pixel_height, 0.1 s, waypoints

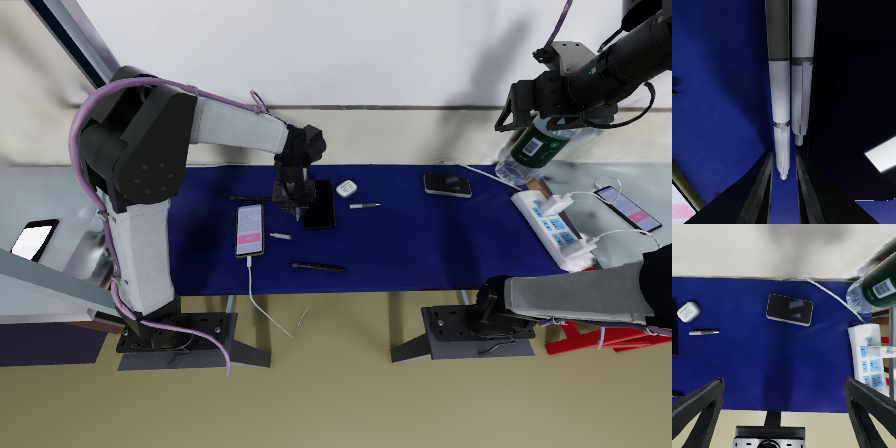R 337 261 372, -3 90 44, 100 1 6, 90. L -98 547 386, -1 100 -1, 100 1 6, 18. Camera 563, 1 85 53, 100 -1 0

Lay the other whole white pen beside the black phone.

R528124303 L296202057500500500501
